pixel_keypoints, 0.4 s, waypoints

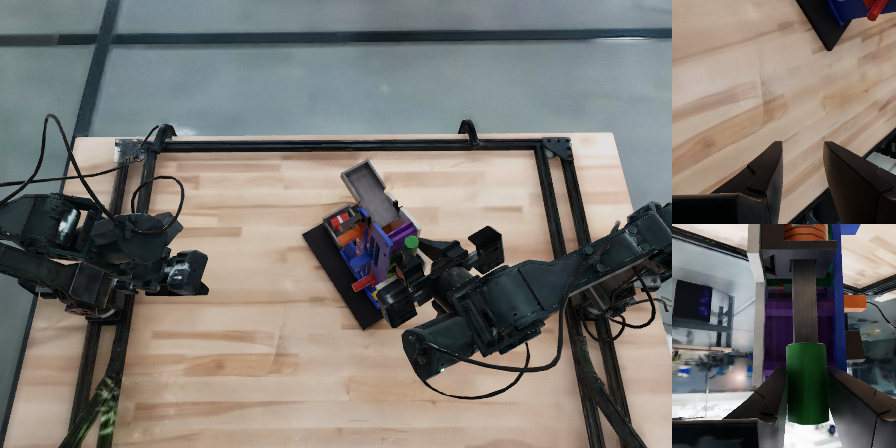R 111 36 797, -43 -47 77, -86 48 -19, 20. L -217 105 860, 60 42 68, 77 -8 -63, 21. Camera 1041, -1 -43 -90

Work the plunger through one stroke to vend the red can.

R626609506582534503571544507 L297557500369599502355599498
